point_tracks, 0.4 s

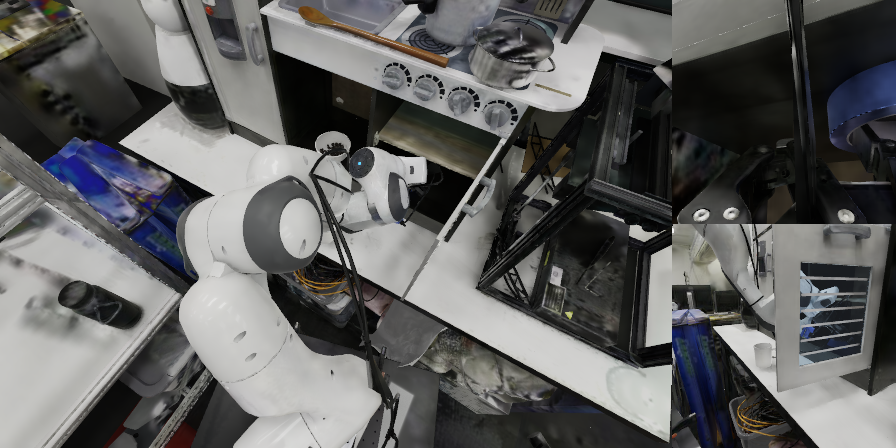R 257 -126 950, 59 2 81, -57 -70 43, 39. Camera 857, 0 -51 -86
0: (403.4, 177.5, 0.853)
1: (426.2, 189.3, 0.937)
2: (413.0, 176.8, 0.962)

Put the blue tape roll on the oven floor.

0: (404.4, 178.9, 0.854)
1: (427.1, 190.6, 0.938)
2: (414.0, 178.1, 0.964)
